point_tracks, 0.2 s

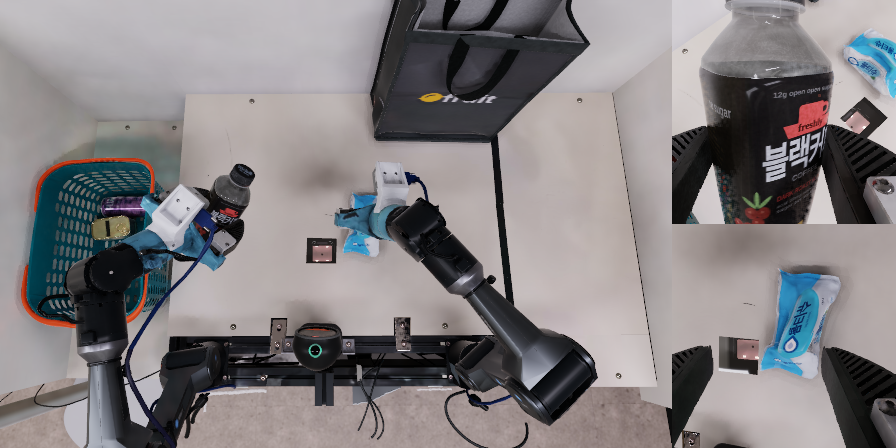R 64 -12 795, -20 -8 98, 98 1 21, 74. L -210 -23 734, 42 -38 82, 75 66 -8, 71. Camera 1095, 0 -21 -98
0: (388.9, 222.5, 0.678)
1: (345.1, 217.5, 0.786)
2: (391.4, 218.3, 0.805)
10: (169.2, 239.0, 0.636)
11: (237.9, 228.0, 0.731)
12: (201.4, 195.2, 0.738)

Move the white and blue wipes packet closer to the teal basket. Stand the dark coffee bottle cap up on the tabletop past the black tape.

0: (399.7, 221.0, 0.649)
1: (348.1, 214.4, 0.750)
2: (393.8, 212.8, 0.777)
10: (181.8, 240.8, 0.622)
11: (244.1, 219.7, 0.713)
12: (224.2, 200.5, 0.717)
